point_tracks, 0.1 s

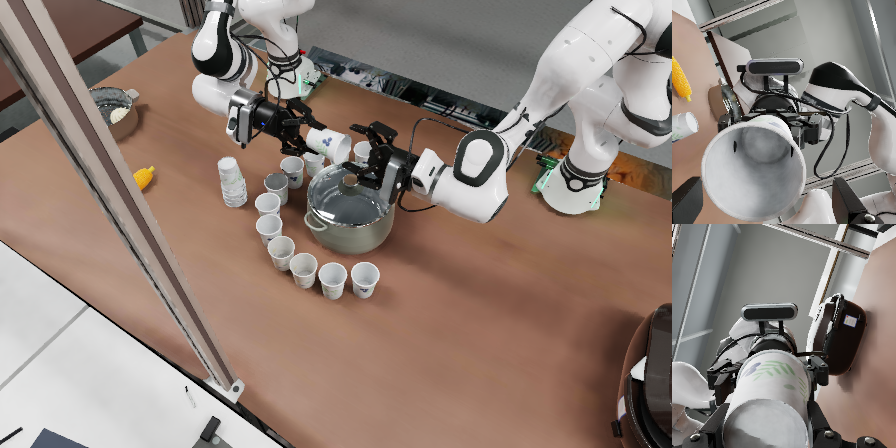R -39 -195 1053, 85 42 -32, -18 80 57, 56. L 26 -178 1031, -84 -42 34, 17 -81 -57, 89. Camera 1090, -1 -61 -80
0: (277.3, 121.7, 1.091)
1: (321.9, 124.5, 1.031)
2: (316.8, 154.1, 1.074)
10: (394.3, 164.9, 0.991)
11: (351.9, 122.8, 1.000)
12: (343.0, 166.3, 1.062)

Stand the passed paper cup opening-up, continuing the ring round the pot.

0: (277.4, 121.7, 1.091)
1: (320.7, 132.6, 1.043)
2: (318.3, 146.5, 1.063)
10: (387.2, 168.5, 0.993)
11: (344.5, 126.5, 1.000)
12: (336.0, 169.7, 1.063)
